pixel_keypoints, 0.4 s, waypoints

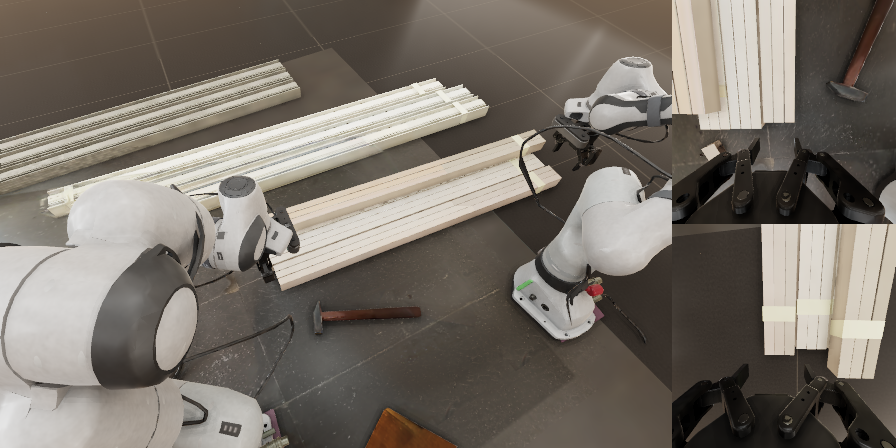R 754 -210 1208, 0 56 83, -39 -76 52, 88. L -189 121 984, 0 56 83, 39 77 -51, 59. Camera 979, 0 -56 -83

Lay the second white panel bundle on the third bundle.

R747364500740424498714388502 L426548554435586561431571537
